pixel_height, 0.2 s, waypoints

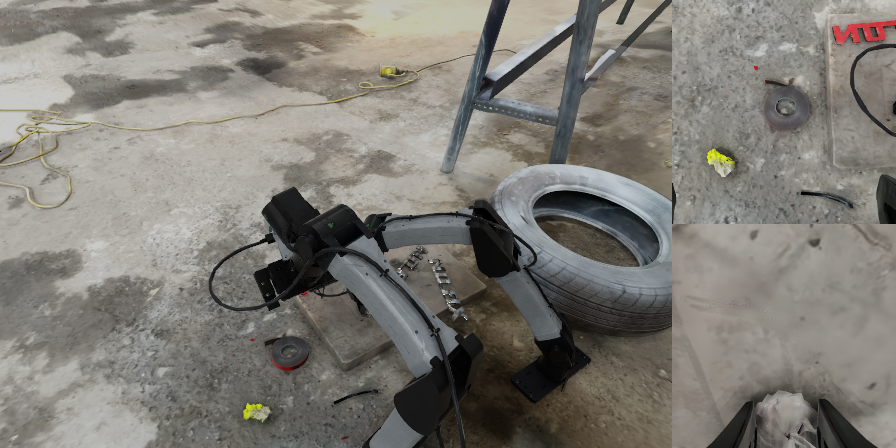R 77 872 750, -1 100 1, 92 0 39, 31. L -77 607 573, -26 86 43, 86 1 51, 98. Camera 916, 0 63 78, 100 0 0

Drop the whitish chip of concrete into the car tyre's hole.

R367301070499499499496 L294286309500500500501
